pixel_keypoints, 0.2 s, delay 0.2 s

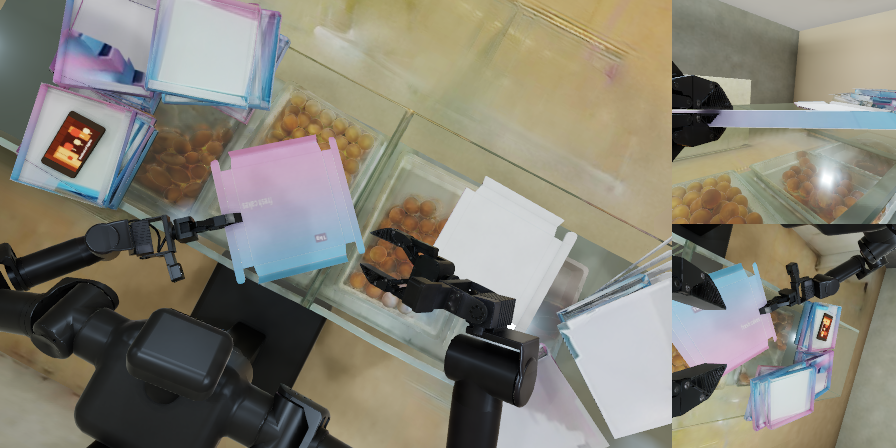R 68 49 873, -68 -34 64, 31 -93 -17, 59. L -268 -15 1248, 96 -23 18, -14 17 97, 3. Camera 1325, 0 -4 -100

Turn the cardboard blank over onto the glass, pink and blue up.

R586578500528569501543508499 L360506517404492513404491519
